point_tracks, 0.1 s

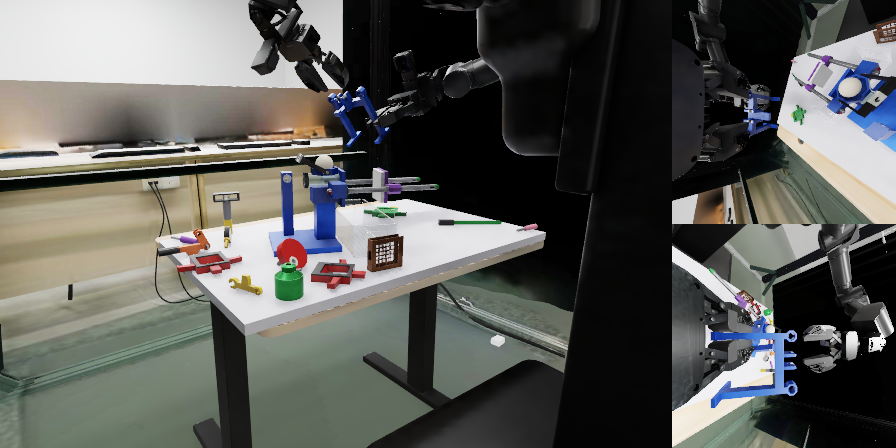R 100 -260 1119, -65 50 -57, -68 -6 73, 12. L -7 -334 1062, 56 51 66, -74 -4 67, 46. Camera 313, 0 -96 -26
0: (401.5, 106.4, 1.187)
1: (379.6, 121.9, 1.107)
2: (370.3, 123.2, 1.131)
10: (303.5, 48.7, 0.983)
11: (323.4, 89.0, 1.084)
12: (343.6, 84.5, 1.039)

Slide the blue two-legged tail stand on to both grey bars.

0: (401.3, 105.5, 1.188)
1: (377.7, 121.0, 1.112)
2: (371.9, 121.8, 1.126)
10: (299.6, 46.9, 0.989)
11: (321.1, 86.8, 1.089)
12: (340.7, 82.1, 1.043)
